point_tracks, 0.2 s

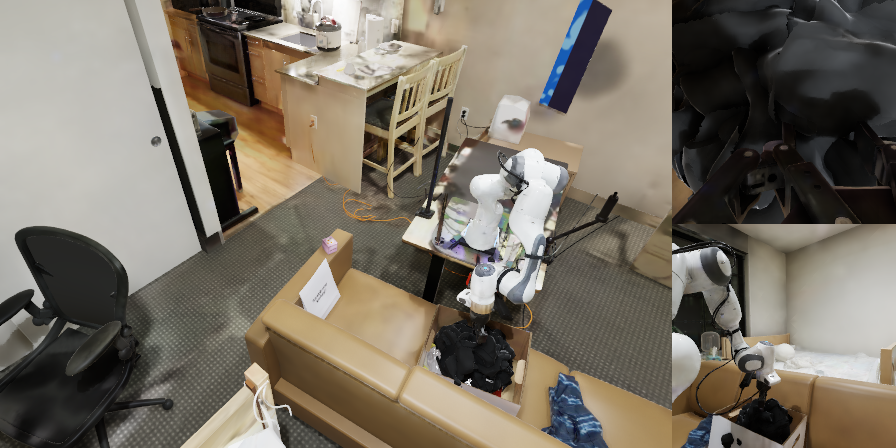R 561 457 1552, 9 87 49, -4 50 -87, 48. Camera 1680, 0 -75 -66
0: (479.6, 316.3, 1.493)
1: (474.7, 332.7, 1.581)
2: (479.3, 345.5, 1.522)

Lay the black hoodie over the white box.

0: (476.5, 320.3, 1.507)
1: (473.7, 339.8, 1.578)
2: (475.6, 345.5, 1.553)
